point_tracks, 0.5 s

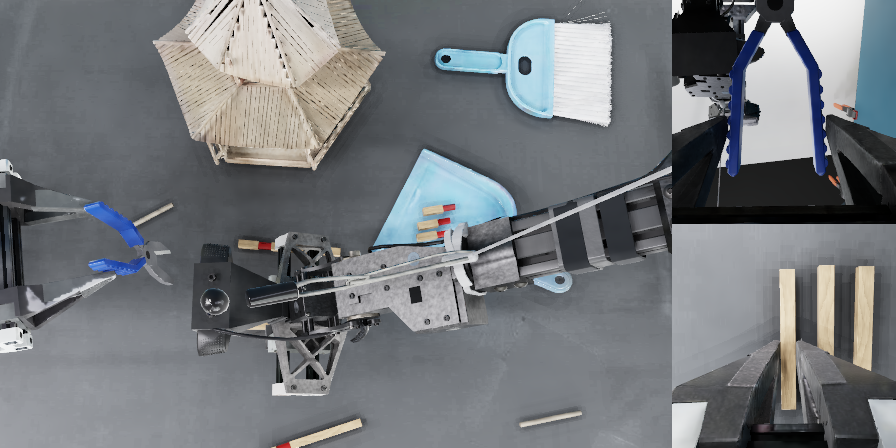R -62 104 796, -40 25 88, -1 -96 27, 7. L -198 16 634, 98 -13 17, -18 -94 28, 52. Camera 809, -1 -27 -96
0: (320.0, 305.5, 0.690)
1: (276.0, 336.7, 0.792)
2: (276.4, 310.9, 0.799)
10: (-56.9, 263.6, 0.613)
11: (93.4, 202.3, 0.644)
12: (101.3, 285.1, 0.624)

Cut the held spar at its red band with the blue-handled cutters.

0: (318.6, 305.4, 0.689)
1: (274.4, 343.9, 0.789)
2: (275.2, 303.6, 0.800)
10: (-56.8, 263.2, 0.613)
11: (93.6, 203.8, 0.644)
12: (101.2, 283.0, 0.625)
